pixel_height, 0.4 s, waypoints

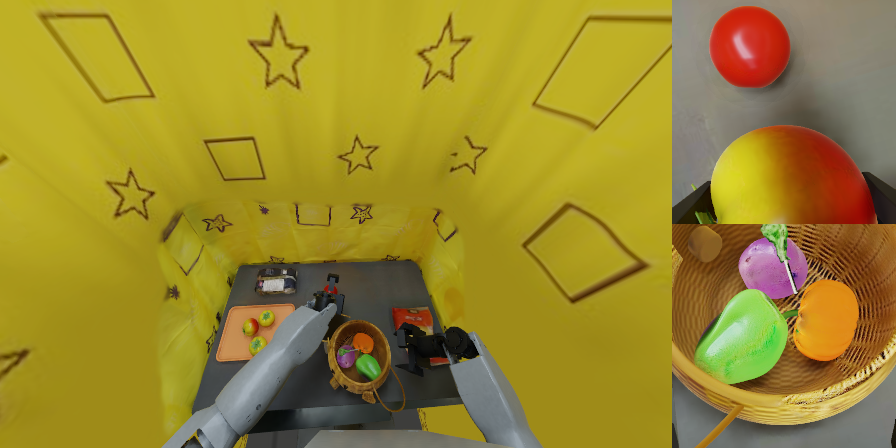R 210 770 155, -61 79 8, 14 0 99, 89. L -14 815 338, 10 89 45, 98 -1 -20, 59. Base. Camera 985, 0 73 69, 100 0 0

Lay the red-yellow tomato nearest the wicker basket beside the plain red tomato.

R398350215500500500501 L353291088494525501459 B500500500
